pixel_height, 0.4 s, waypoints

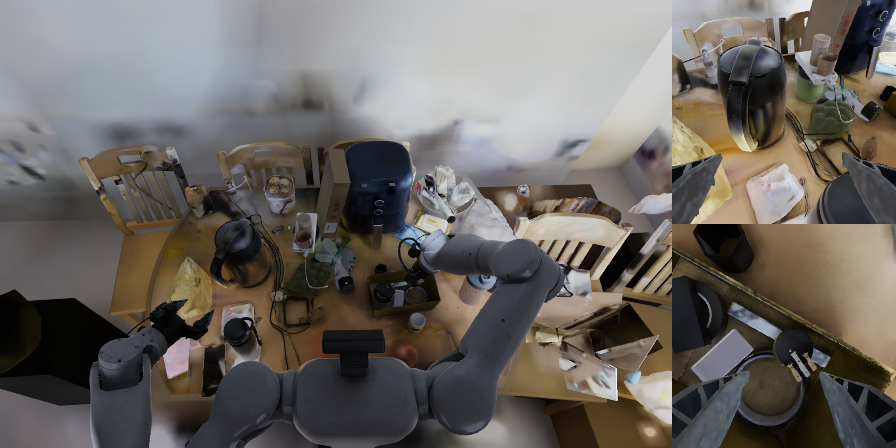R 241 1213 585, -10 99 14, 79 -1 61, 48. L -388 994 395, 31 57 76, 93 -3 -36, 83. Camera 1300, -2 83 55, 100 2 0

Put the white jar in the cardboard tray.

R420285139500501500501
